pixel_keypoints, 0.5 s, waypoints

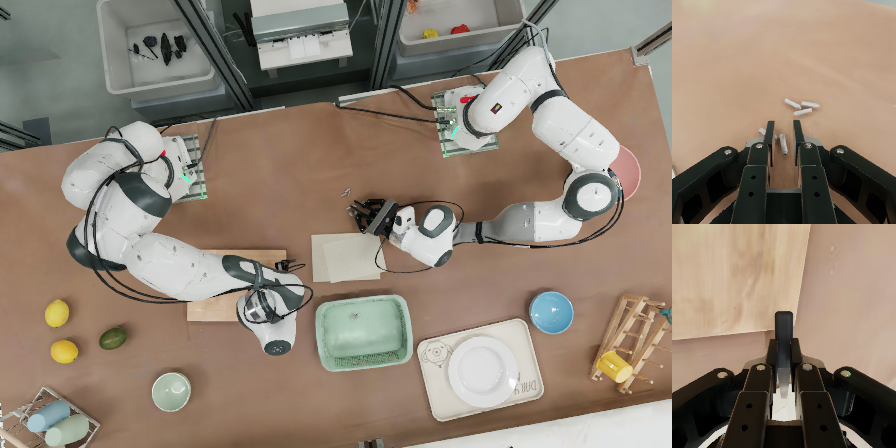R -167 132 1310, -5 -51 86, -13 -85 -51, 12. L 68 -61 1361, -71 -47 52, 58 -81 6, 19. Camera 1380, 0 -8 -100

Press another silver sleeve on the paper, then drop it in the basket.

R447596500450564498448556502 L546499507522469508517479509
